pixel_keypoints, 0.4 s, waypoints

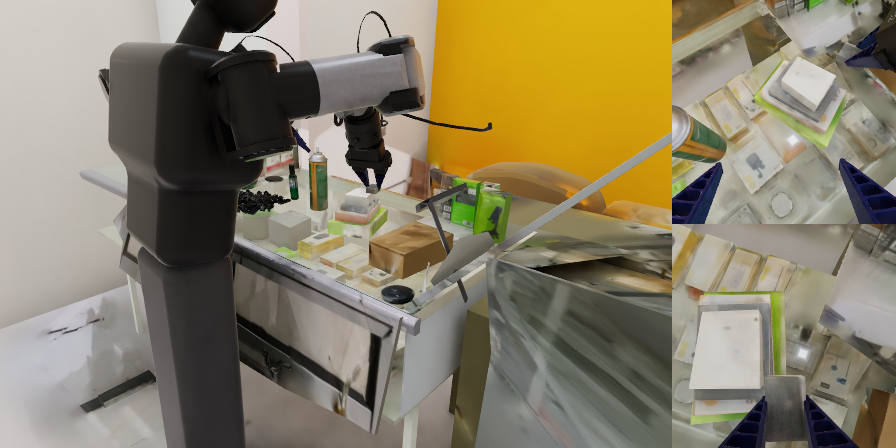R 103 -103 1308, 20 64 74, 92 14 -37, 28. L -85 -221 1348, 69 61 38, 19 36 -92, 90. Camera 523, 0 -93 -36

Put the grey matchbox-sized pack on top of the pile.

R521389535525436529532438537 L438339500473389497467377503
